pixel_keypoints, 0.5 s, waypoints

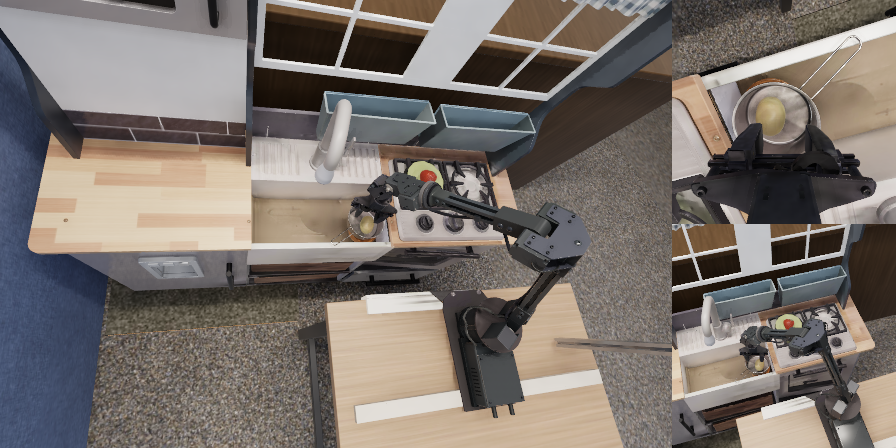R 74 -23 793, -25 32 91, -95 -27 -16, 42. Camera 700, 25 -33 -91

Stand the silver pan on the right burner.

R539448485535486489507475486
